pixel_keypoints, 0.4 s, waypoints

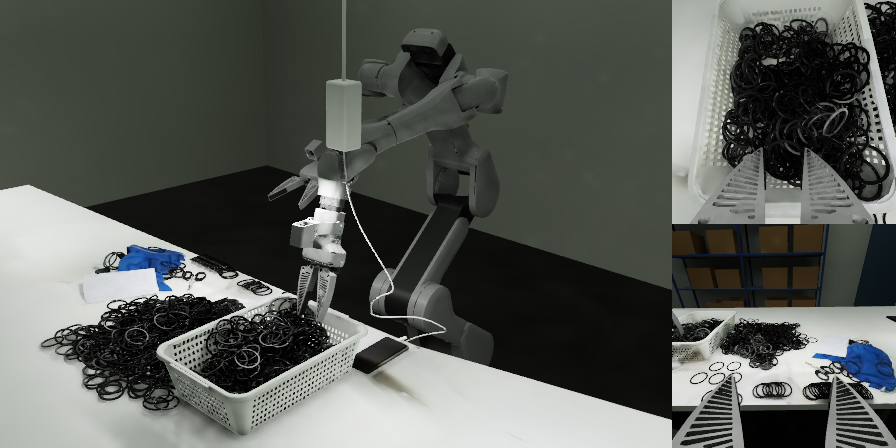R -150 -69 2123, -62 60 -51, -74 -21 64, 119. L -57 202 1627, -18 98 5, -72 -17 67, 49. Camera 879, 0 -94 -34

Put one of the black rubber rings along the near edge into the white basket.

L485555499466626497485636500
